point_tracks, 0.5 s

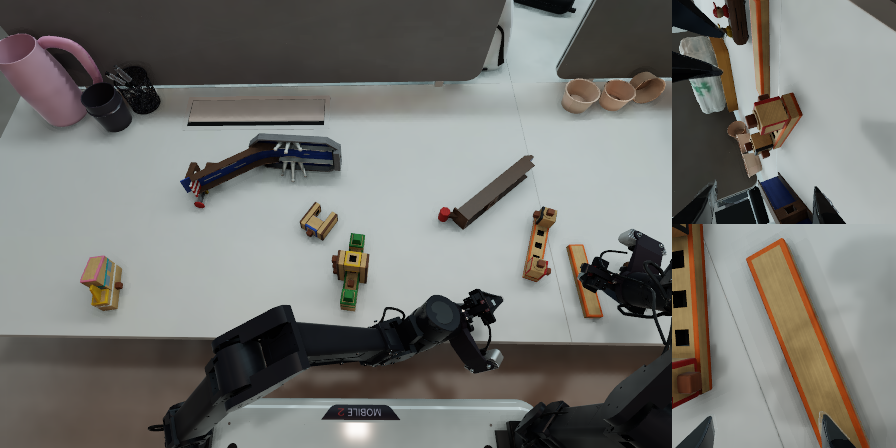R 503 115 807, -8 2 100, 89 45 6, 54. L 288 152 787, 86 -19 47, -36 44 82, 49. Camera 865, -4 -46 -89
0: (646.2, 291.5, 0.688)
1: (578.6, 274.6, 0.805)
2: (611.3, 291.4, 0.810)
10: (441.1, 323.5, 0.730)
11: (476.4, 309.0, 0.815)
12: (500.4, 298.9, 0.759)

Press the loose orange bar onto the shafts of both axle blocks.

0: (646.7, 299.0, 0.688)
1: (583.0, 284.6, 0.809)
2: (622.5, 287.5, 0.807)
10: (441.3, 323.5, 0.730)
11: (476.5, 309.1, 0.815)
12: (500.6, 298.9, 0.758)
